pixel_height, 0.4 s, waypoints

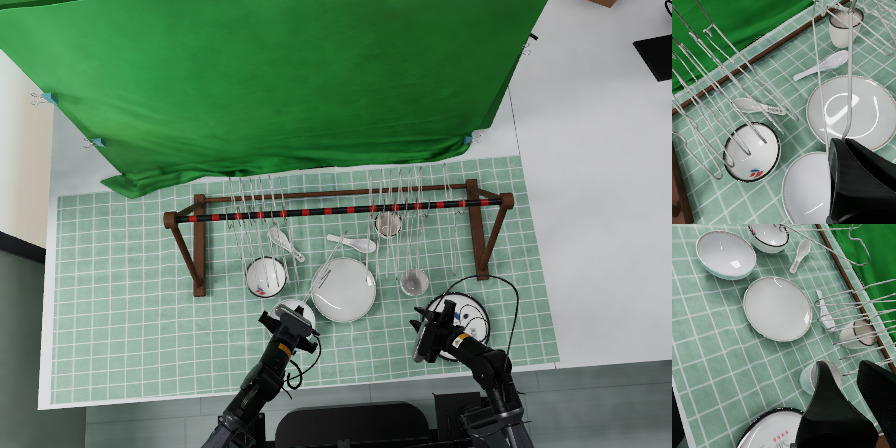R 189 1279 100, -53 69 49, 31 -39 87, 26. L -89 1315 114, 26 67 69, 84 20 -51, 2. Camera 1524, 0 97 24, 100 0 0

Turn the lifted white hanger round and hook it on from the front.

R405338246512451493501 L303333230524562519498
